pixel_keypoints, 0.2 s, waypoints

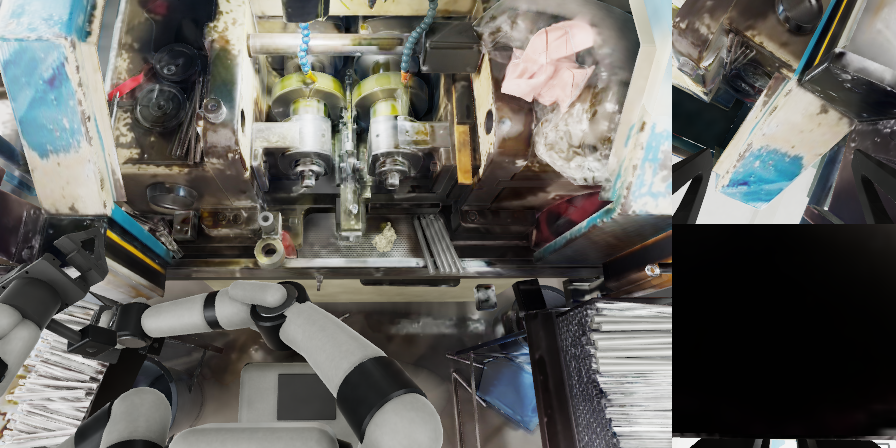R -496 225 988, -61 12 78, -21 93 -31, 12. L -353 38 631, -2 -52 85, -84 46 27, 89. Camera 1080, 0 -33 -94

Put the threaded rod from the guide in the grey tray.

R277668498265656496262671499
